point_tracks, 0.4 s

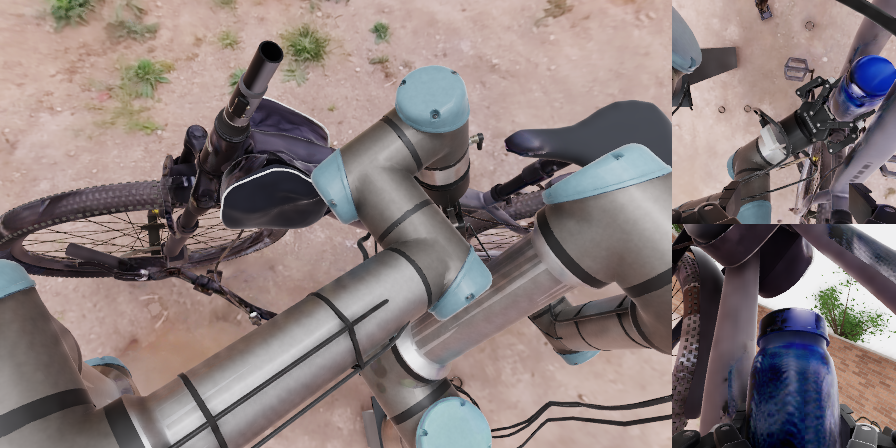R 119 -33 1002, -73 -68 9, 66 -73 -21, 70. L 182 -16 775, 26 38 89, -15 -89 43, 87. Camera 1422, 8 -37 -93
0: (434.1, 247.4, 0.991)
1: (377.7, 223.9, 1.012)
2: (406.4, 193.0, 0.993)
10: (442.5, 180.3, 0.668)
11: (439.1, 186.3, 0.798)
12: (455.7, 244.1, 0.752)

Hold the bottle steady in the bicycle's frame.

0: (435.2, 247.7, 0.995)
1: (385.3, 217.4, 1.012)
2: (401.3, 200.3, 1.002)
10: (442.3, 180.4, 0.668)
11: (438.9, 186.4, 0.798)
12: (455.5, 244.1, 0.752)
